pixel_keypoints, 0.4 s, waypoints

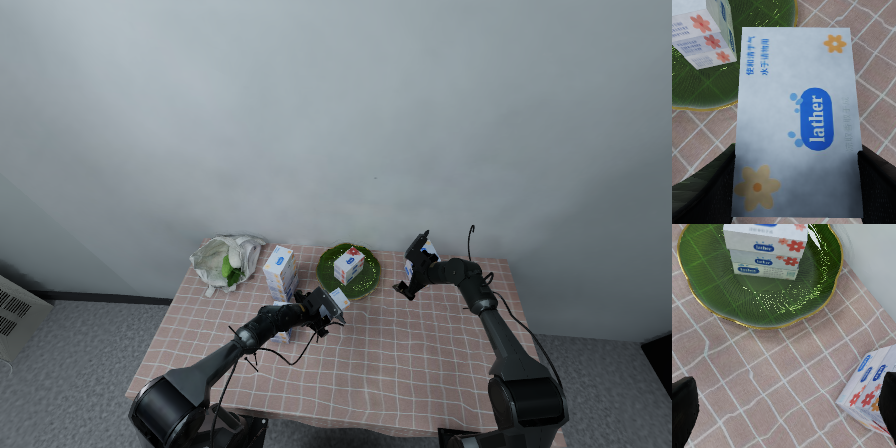R 213 154 843, -35 21 91, 63 -66 40, 99. L -38 258 833, 46 19 87, 58 68 -45, 56. Camera 962, 1 -65 -76

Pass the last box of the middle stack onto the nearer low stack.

R615557517574571531606545514 L452669445474653482463645452
